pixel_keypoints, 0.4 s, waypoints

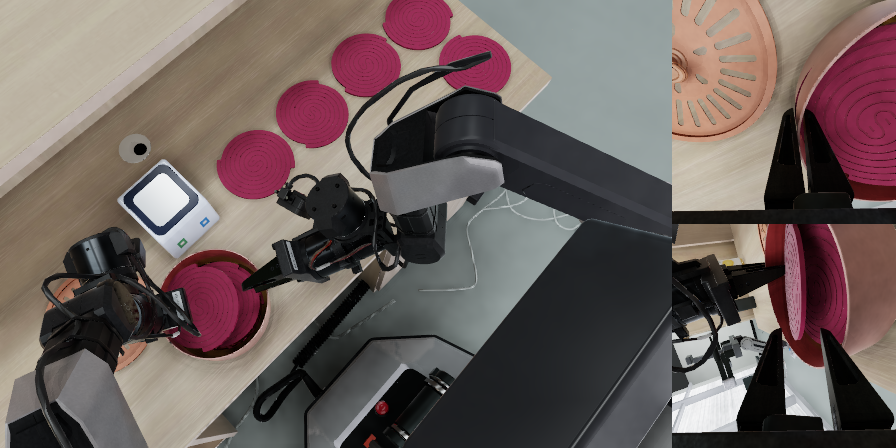R -109 82 787, -86 39 32, 40 17 90, 26. L -248 134 813, -3 18 98, 96 -28 8, 3. Camera 856, 0 -31 -95

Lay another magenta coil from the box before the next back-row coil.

R476550516395598518412600512 L300639500333638500321644500
